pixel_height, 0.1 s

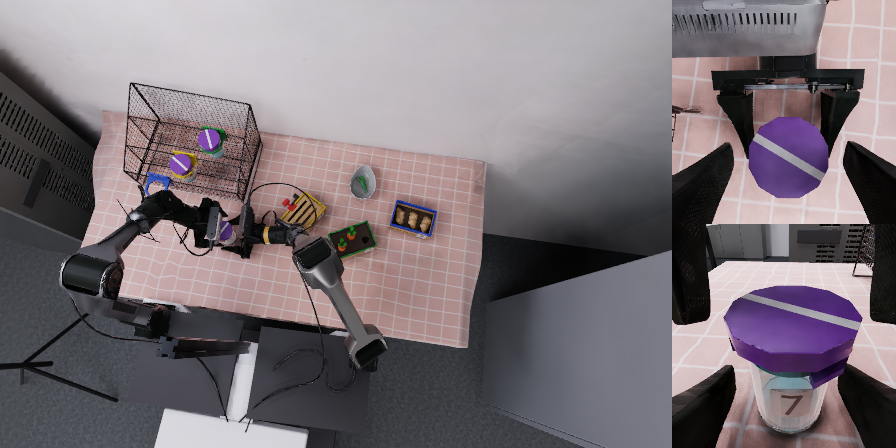R -325 1186 327, -95 31 5, 5 0 100, 76. L -331 1126 329, 43 90 -3, -6 -1 -100, 84. Camera 1212, 1 96 29, 100 -1 0

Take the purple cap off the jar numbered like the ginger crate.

R228236022500501498501 L221230082501500500501
